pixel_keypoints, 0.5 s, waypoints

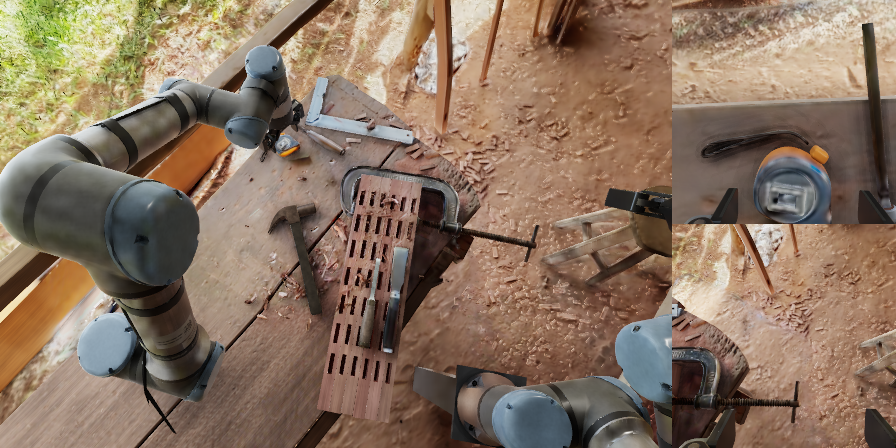R 480 -36 636, 8 -18 98, 98 18 -5, 87. L -140 -227 1076, 0 28 96, 67 -71 21, 82. Camera 1013, 0 -28 -96

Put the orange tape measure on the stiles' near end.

R855483500764457500834476500 L443347523463361521435402520
